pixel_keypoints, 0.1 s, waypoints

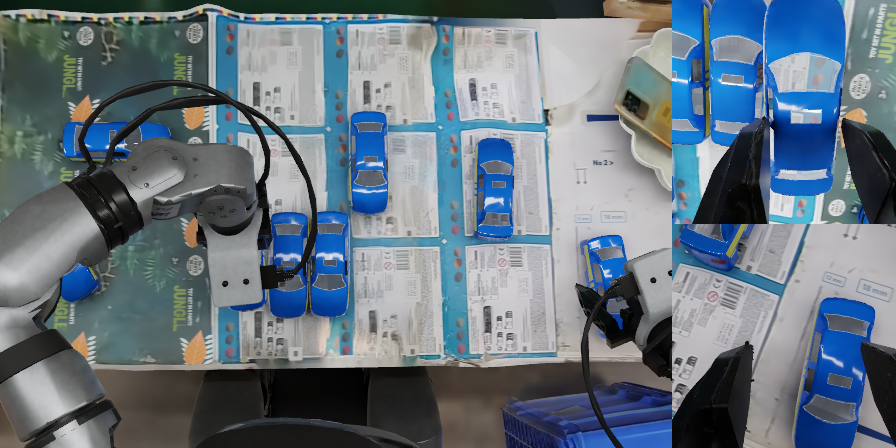R 310 65 800, -27 -46 85, 93 -36 10, 59. L -106 23 776, -3 36 93, -99 10 -7, 40. Camera 865, 3 -13 -99

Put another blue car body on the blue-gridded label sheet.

R848695501752609503820582501 L395476496382539498431534496
